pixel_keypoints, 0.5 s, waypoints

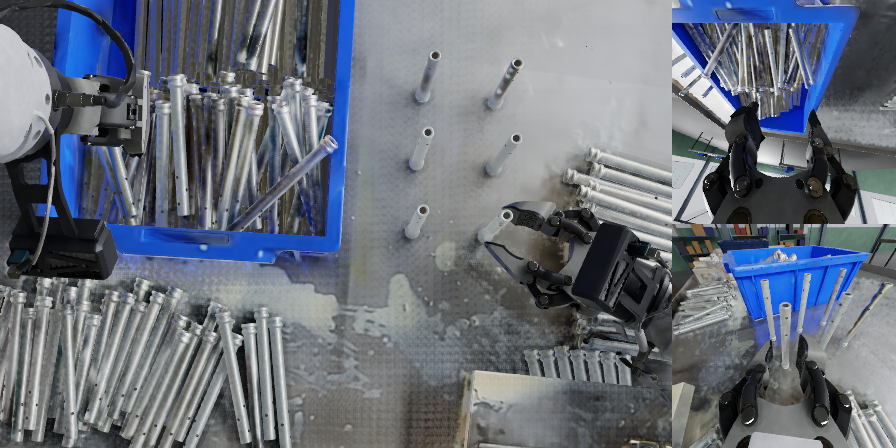R 156 5 909, -89 -43 17, 45 -88 14, 33. L -188 -86 766, 15 -5 99, -99 -4 15, 60. Camera 968, 0 -16 -99

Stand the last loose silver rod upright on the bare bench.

R827616473685587472722472476 L194320500216335500312339500
